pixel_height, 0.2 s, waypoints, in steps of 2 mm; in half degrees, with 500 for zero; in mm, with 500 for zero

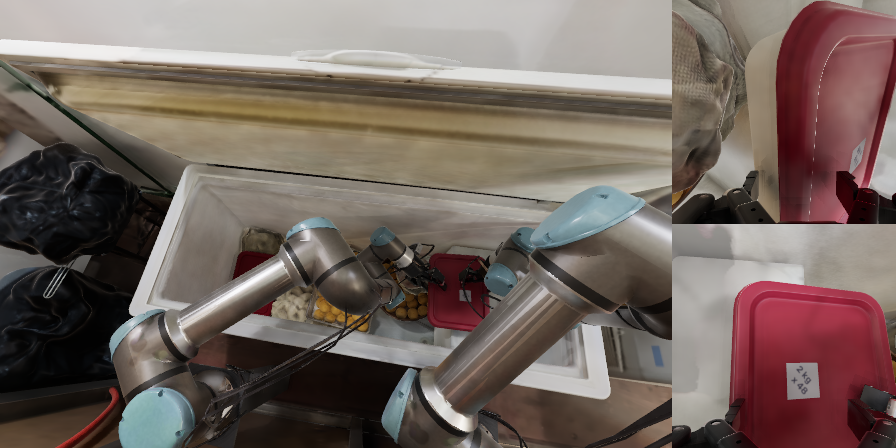R 404 1075 187, -16 96 -23, -98 -12 17, 88. L 293 1145 197, 68 54 -50, 58 -81 -9, 71. Camera 1456, -6 92 38, 100 7 0

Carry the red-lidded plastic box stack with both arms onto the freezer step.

R477286203500500495500 L436289155500500500499
